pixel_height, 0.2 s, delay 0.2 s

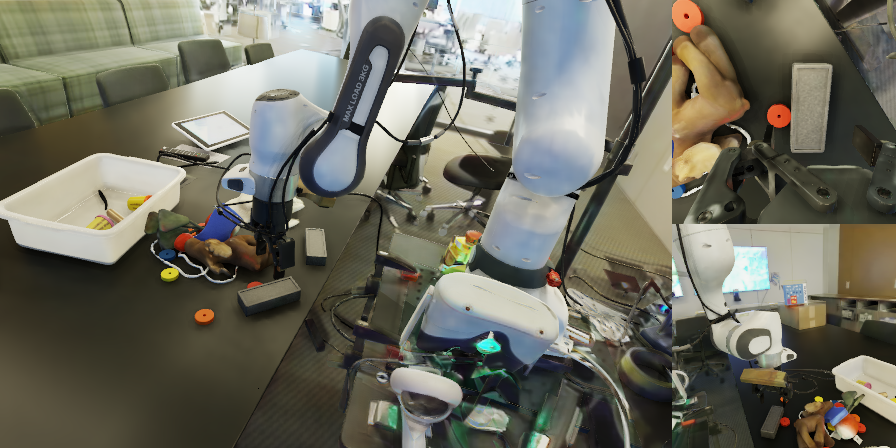R -65 511 640, 1 100 -1, 55 -1 -84, 78. Camera 604, 7 52 85, 99 -14 0

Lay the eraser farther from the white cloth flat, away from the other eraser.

R272266094500501502499
